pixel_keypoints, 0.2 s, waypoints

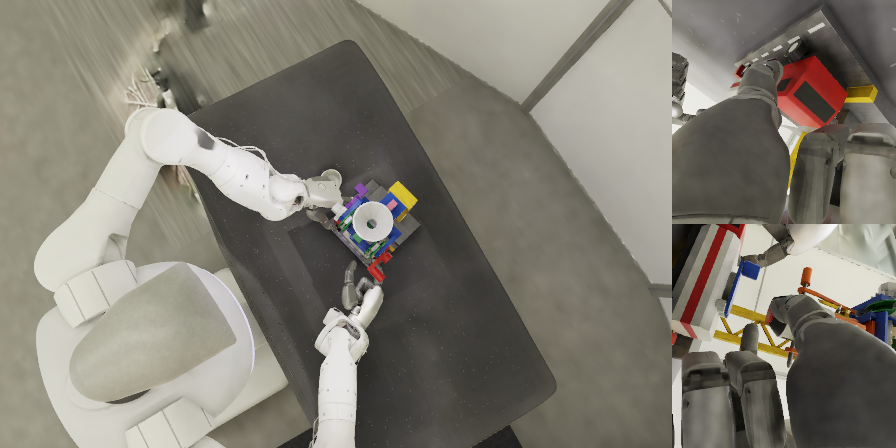R 62 100 1217, -26 -91 34, -93 13 -36, 22, tips -47 -82 194, -43 -109 193, -23 -77 97, -4 -81 91, 15 -88 82. L 15 -19 1293, 32 47 82, 72 -68 10, 65, tips -52 61 200, -51 138 199, -21 75 100, -1 76 94, 18 83 84. Camera 1322, 0 -16 -99

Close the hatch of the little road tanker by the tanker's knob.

R539629495534561496516565494t500500500i500500500 L490453492516470493492504492t500501500i500499500r500500500
